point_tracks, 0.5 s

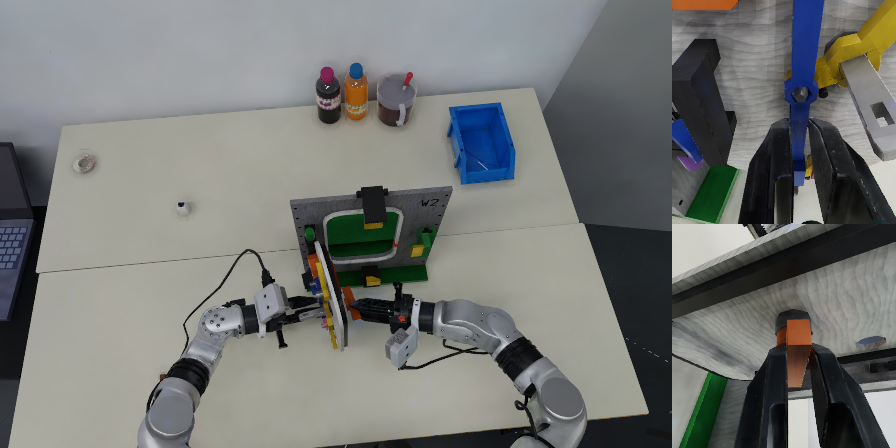R 36 144 857, -96 -7 28, -14 -74 -65, 11. L -37 145 901, 93 -14 34, 29 86 -42, 10. Camera 1017, -2 -44 -90
0: (428.3, 317.1, 0.823)
1: (358.0, 314.3, 0.867)
2: (356.0, 302.8, 0.847)
10: (248.8, 319.2, 0.860)
11: (317.4, 313.2, 0.895)
12: (313.0, 297.7, 0.908)

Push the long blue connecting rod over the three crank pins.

0: (427.7, 317.5, 0.823)
1: (357.0, 312.6, 0.864)
2: (355.7, 305.1, 0.851)
10: (249.5, 319.2, 0.861)
11: (319.2, 317.4, 0.893)
12: (312.5, 294.1, 0.912)
